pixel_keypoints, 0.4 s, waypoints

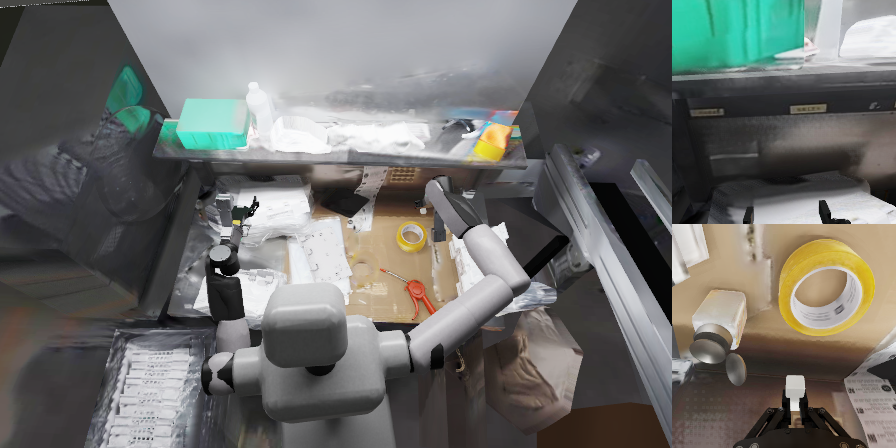R 316 -64 1396, -1 11 99, -100 8 -2, 8. L -310 -81 1288, 4 -71 70, 100 4 -2, 70. Camera 1337, -2 -48 -88

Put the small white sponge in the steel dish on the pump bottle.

R619464474612474476608475477
